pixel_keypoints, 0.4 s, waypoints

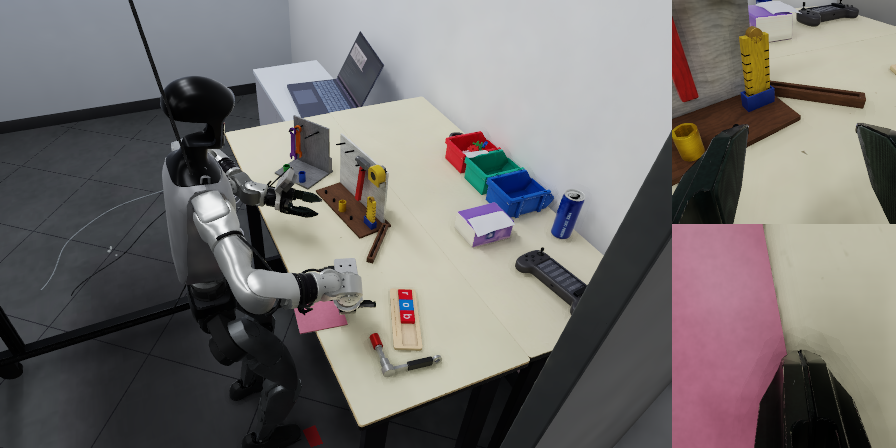R 22 193 1174, -3 38 92, 100 -5 5, 0. L -54 -47 1340, 98 20 1, -12 61 -78, 59. Camera 913, 0 -77 -64

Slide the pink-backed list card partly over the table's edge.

R512604500505624500514623500 L427454494468481484475452488
